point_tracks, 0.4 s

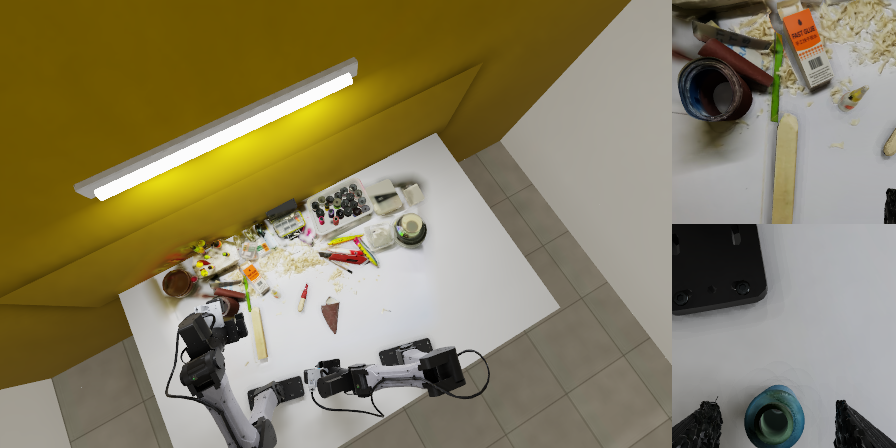R -59 529 1148, -57 27 78, -9 -96 27, 50. L -329 290 975, -8 -17 98, 96 -26 3, 94. Camera 1314, 0 -27 -96
0: (338.9, 377.0, 1.055)
1: (320.0, 384.7, 1.138)
2: (318.6, 363.2, 1.158)
10: (214.7, 342.0, 0.857)
11: (244.7, 315.6, 0.977)
12: (207.7, 326.0, 0.973)

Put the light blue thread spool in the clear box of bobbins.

0: (337.7, 376.6, 1.064)
1: (319.1, 384.0, 1.148)
2: (317.8, 362.8, 1.167)
10: (214.8, 342.0, 0.857)
11: (244.8, 315.6, 0.977)
12: (207.7, 326.0, 0.973)
